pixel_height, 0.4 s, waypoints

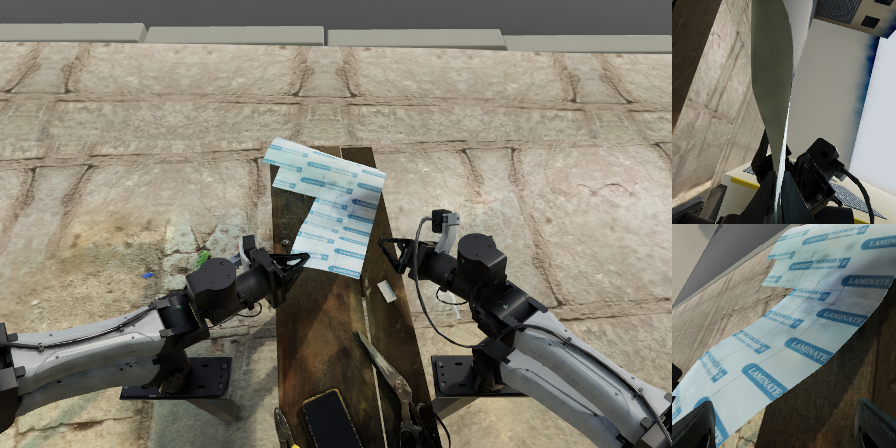R 112 699 391, -71 29 64, 61 71 35, 69. L -63 696 357, 78 19 59, 0 -95 32, 3. Camera 873, 0 85 53, 100 0 0

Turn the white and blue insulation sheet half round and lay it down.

R391265191458522546501 L303259177500500500497
